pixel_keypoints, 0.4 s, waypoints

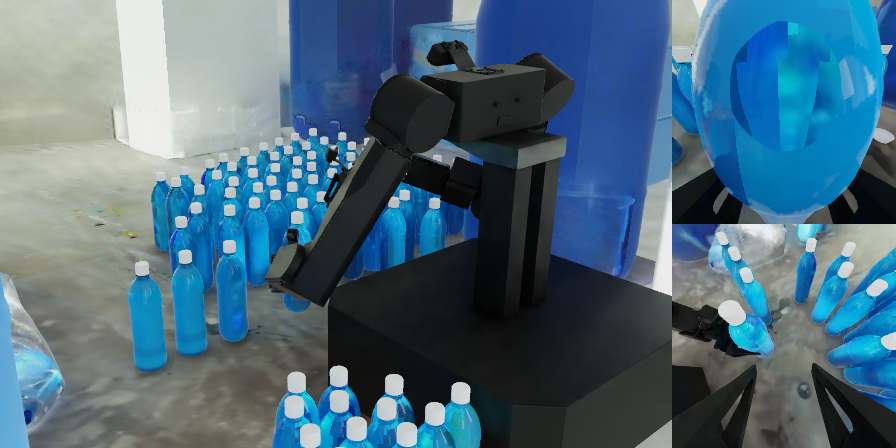R -17 -58 1980, -74 66 14, -12 -32 94, 64. L -98 104 1955, 12 -14 98, 99 5 -11, 69. Camera 954, 0 -94 -34

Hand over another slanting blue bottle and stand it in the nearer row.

R557420519520465537529451537 L428615431433596440414599430
